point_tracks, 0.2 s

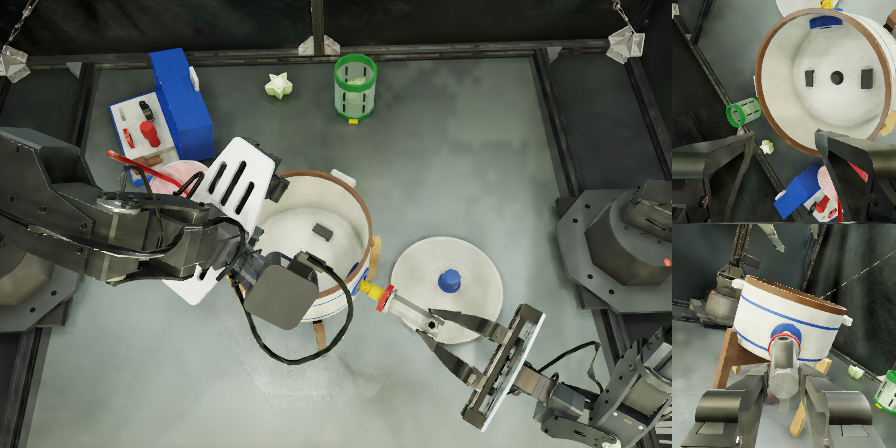R 113 119 633, -86 -46 23, 49 -87 8, 22. L -71 -17 549, 37 -9 93, -50 82 28, 47. Camera 778, 0 -44 -90
0: (526.0, 377.6, 0.605)
1: (422.9, 339.9, 0.631)
2: (439.6, 308.9, 0.634)
10: (196.1, 216.2, 0.438)
11: (252.0, 233.8, 0.559)
12: (282.5, 180.0, 0.540)

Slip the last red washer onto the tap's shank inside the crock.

0: (520.4, 373.6, 0.606)
1: (422.4, 327.4, 0.634)
2: (430.5, 312.7, 0.635)
10: (179.2, 180.0, 0.450)
11: (231.1, 213.3, 0.571)
12: (262.5, 158.7, 0.558)
